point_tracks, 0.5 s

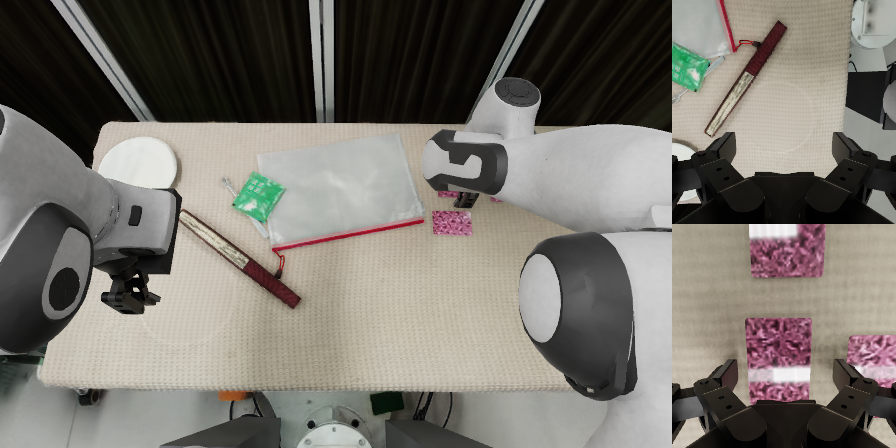R 276 -86 945, -1 36 93, -3 93 -36, 85. L -250 59 583, 3 36 93, -1 93 -36, 85. Camera 864, 0 -36 -93
0: (474.0, 159.3, 0.833)
1: (455.3, 165.8, 0.964)
2: (459.0, 207.2, 0.926)
10: (112.6, 237.8, 0.471)
11: (151.1, 303.6, 0.564)
12: (163.7, 231.0, 0.602)

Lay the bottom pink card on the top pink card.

0: (474.6, 157.1, 0.835)
1: (456.3, 163.7, 0.965)
2: (459.9, 204.9, 0.928)
